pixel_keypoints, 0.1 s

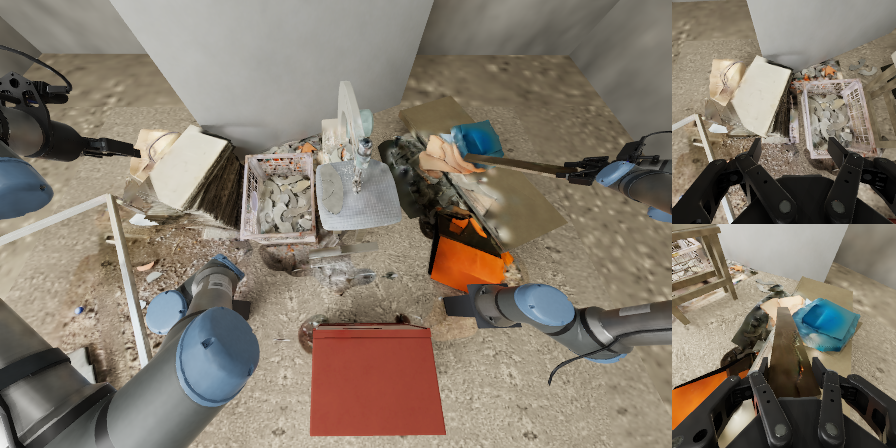R 899 -215 812, -48 -26 84, 71 -67 20, 61. L -548 -178 522, -5 -14 99, 100 -2 5, 87. Camera 1154, 1 -39 -92

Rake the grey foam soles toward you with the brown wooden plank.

R749406510702411517708402506
